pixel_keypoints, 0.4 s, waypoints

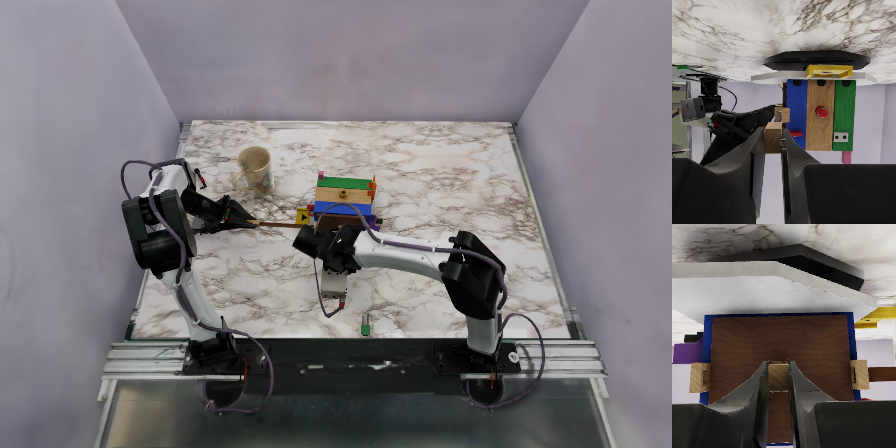R 12 34 966, 3 -2 100, -100 -6 2, 14. L -226 -2 980, 70 41 59, 7 -85 52, 12. Camera 951, 1 -50 -87

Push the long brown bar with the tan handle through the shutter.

R504524500508520500501519500 L381471500421495497420505503
